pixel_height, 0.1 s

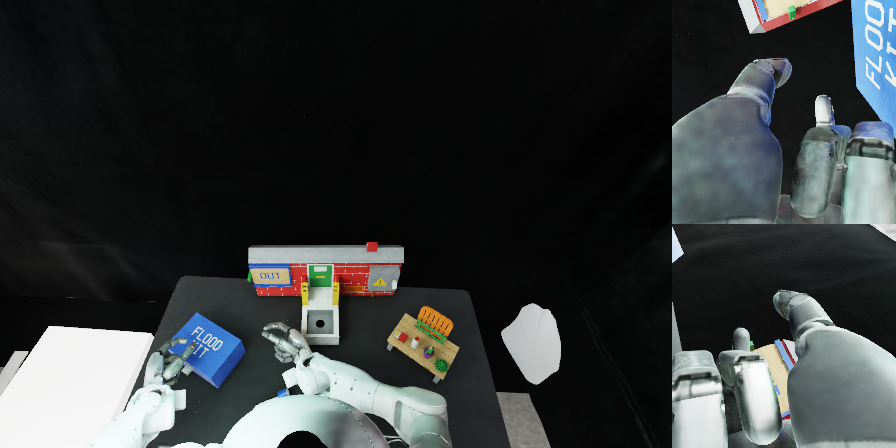R -196 1037 487, -95 -27 15, 9 -71 -70, 36, tips -54 -68 200, -51 -114 199, -26 -72 102, -8 -80 92, 10 -88 83. L -417 1007 432, 57 27 78, -78 46 42, 36, tips -47 75 194, -45 119 194, -23 77 100, -6 82 91, 13 89 80. Camera 1183, 2 73 68, 100 -3 0

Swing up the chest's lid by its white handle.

R266332146500500500502t500500500i500500500 L181361140508502524502t500500500i500500500r500500500
